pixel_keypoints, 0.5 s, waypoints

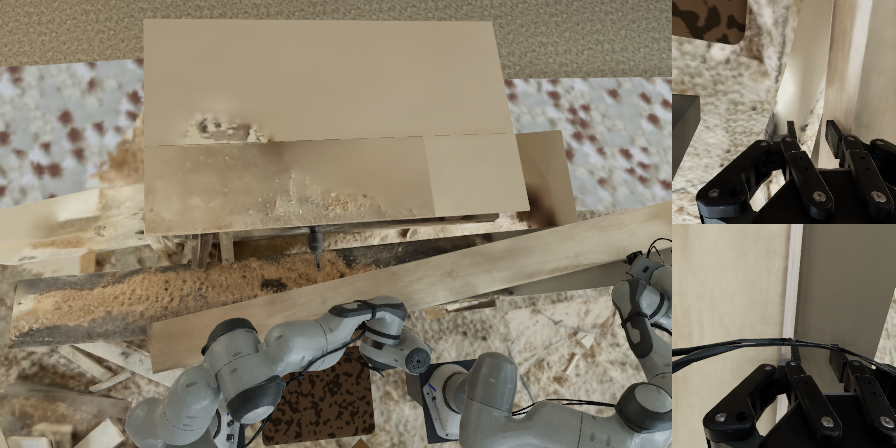R 996 146 1470, 15 -9 98, 29 96 4, 35. L 179 333 1419, -8 -3 100, -22 -97 -4, 34. Camera 1489, 1 -24 -97

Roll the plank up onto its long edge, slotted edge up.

R807566505786541504791568505 L561656503551625502556653504
